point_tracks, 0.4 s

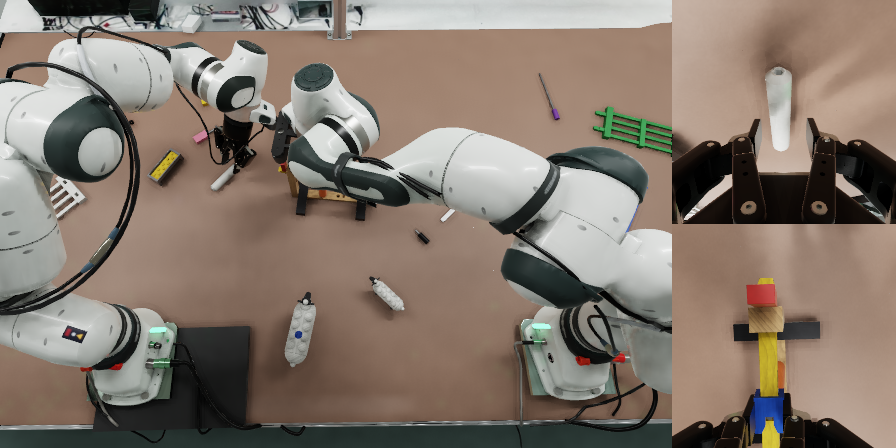R -41 -131 1012, -1 35 94, 12 -93 35, 25. L -300 -166 1139, -31 66 68, 76 60 -24, 44. Camera 1055, 0 -34 -94
0: (318.2, 147.3, 0.900)
1: (318.5, 180.2, 1.004)
2: (320.8, 164.6, 1.020)
10: (236.8, 131.1, 1.058)
11: (238.7, 172.1, 1.132)
12: (222.9, 159.3, 1.147)

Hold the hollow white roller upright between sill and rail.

0: (318.5, 147.5, 0.900)
1: (319.6, 176.2, 1.008)
2: (320.6, 169.2, 1.015)
10: (237.2, 135.4, 1.076)
11: (238.8, 175.4, 1.150)
12: (223.3, 162.8, 1.165)
